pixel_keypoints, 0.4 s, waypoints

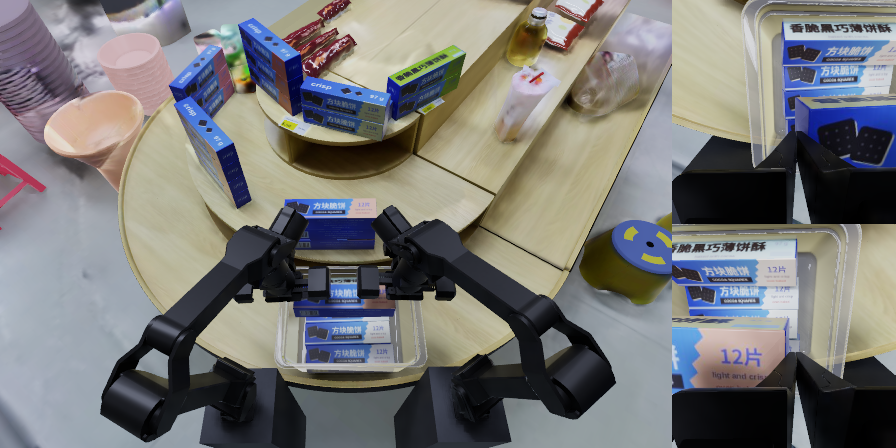R 128 150 817, -8 50 86, 100 4 7, 0. L -95 152 820, 13 48 87, 99 -7 -11, 0. Camera 1009, -2 -55 -83

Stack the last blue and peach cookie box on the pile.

R566471447546519453557519454 L429474449452519455442521455
